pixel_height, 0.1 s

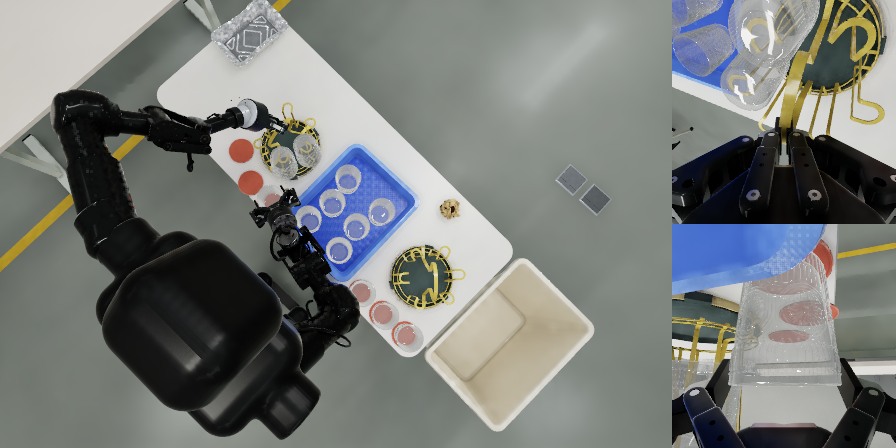R -201 1303 264, -38 64 66, -87 0 -50, 86. L -144 1176 435, 47 87 13, -77 33 55, 7. Camera 1388, 0 99 13, 100 0 0

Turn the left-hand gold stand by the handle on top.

R269195085500500500501 L284126213492484498495
